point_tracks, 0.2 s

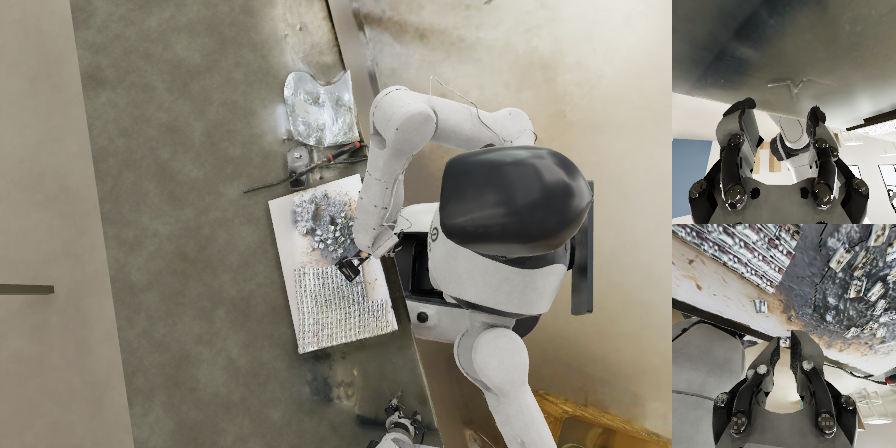R 100 64 1291, 1 16 99, -67 -73 13, 11. L 194 535 1234, 23 -14 96, -74 -66 8, 53. Camera 1356, -1 -16 -99
0: (371.8, 240.2, 1.173)
1: (372.3, 249.0, 1.289)
2: (365.3, 241.4, 1.293)
10: (399.2, 433.3, 1.119)
11: (393.4, 399.2, 1.237)
12: (412.3, 416.8, 1.231)

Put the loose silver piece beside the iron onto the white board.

0: (373.6, 245.0, 1.182)
1: (373.5, 252.9, 1.298)
2: (367.2, 246.2, 1.302)
10: (399.1, 433.4, 1.122)
11: (393.2, 399.3, 1.240)
12: (412.6, 415.8, 1.234)
